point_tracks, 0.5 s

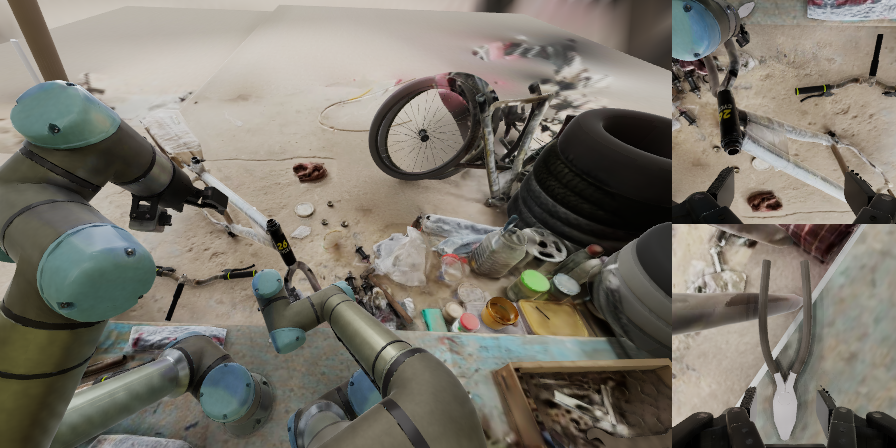R -181 352 863, -3 66 75, 53 64 -55, 53. L -297 -33 565, -2 26 96, -100 -5 -1, 87. Camera 1088, 3 -67 -74
0: (277.7, 313.2, 0.773)
1: (278.5, 318.2, 0.883)
2: (287.4, 336.6, 0.843)
10: (169.7, 187.4, 0.449)
11: (178.4, 208.0, 0.564)
12: (226.7, 210.3, 0.565)

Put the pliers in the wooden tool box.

0: (279.6, 316.8, 0.799)
1: (280.1, 321.6, 0.908)
2: (288.6, 339.6, 0.868)
10: (169.7, 187.4, 0.449)
11: (178.3, 208.0, 0.564)
12: (226.6, 210.3, 0.565)
